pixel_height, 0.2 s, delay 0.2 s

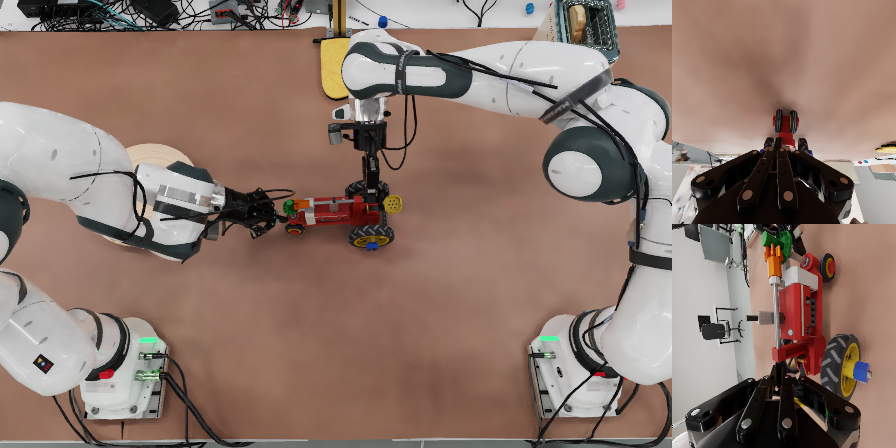R 71 890 405, 4 65 -76, -4 76 65, 12. L -144 961 379, 74 68 3, -5 1 100, 0. Camera 1045, -1 93 36, 100 1 0

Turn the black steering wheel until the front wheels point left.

R371198154500500500488 L283218074502498499500
